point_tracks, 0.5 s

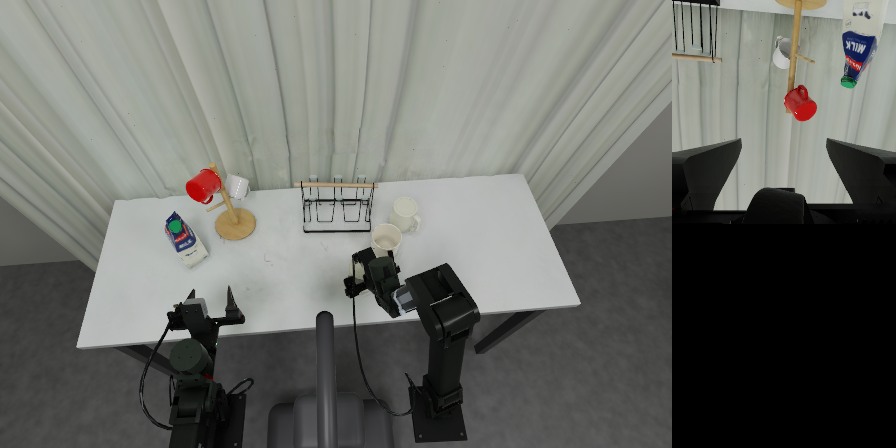R 81 148 1141, -31 -16 94, -91 33 -25, 83. L -296 163 902, -6 -80 59, -99 10 3, 84. Camera 1111, 1 -53 -85
0: (379.8, 286.0, 1.028)
1: (378.2, 267.1, 1.153)
2: (347.6, 279.7, 1.128)
10: (204.2, 342.6, 0.831)
11: (190.0, 294.7, 0.904)
12: (233.0, 290.6, 0.900)

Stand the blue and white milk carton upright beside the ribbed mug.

0: (388.5, 290.4, 0.967)
1: (385.8, 269.4, 1.092)
2: (353.4, 283.0, 1.067)
10: (204.2, 342.6, 0.831)
11: (189.9, 294.7, 0.904)
12: (232.9, 290.6, 0.900)
